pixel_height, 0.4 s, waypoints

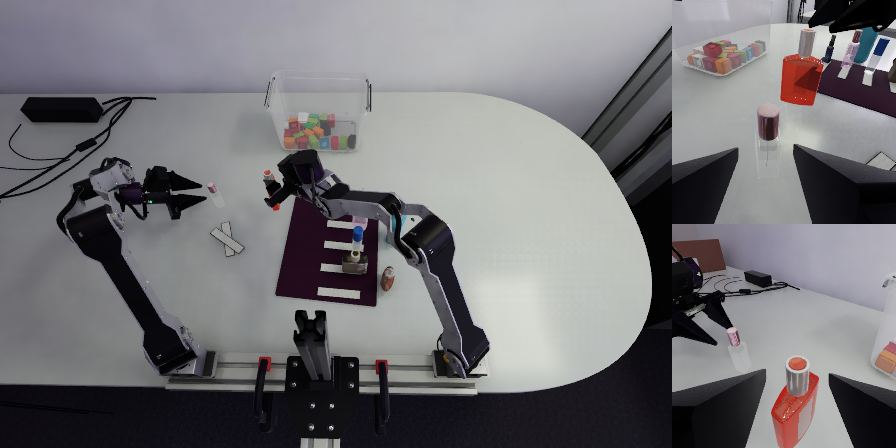R -166 741 578, -68 42 60, 66 0 75, 50. L -380 805 573, 78 50 38, 44 1 -90, 45. Camera 884, -1 86 50, 100 1 0

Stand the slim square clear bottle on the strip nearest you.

R275176143500500500501 L212193060500499500501
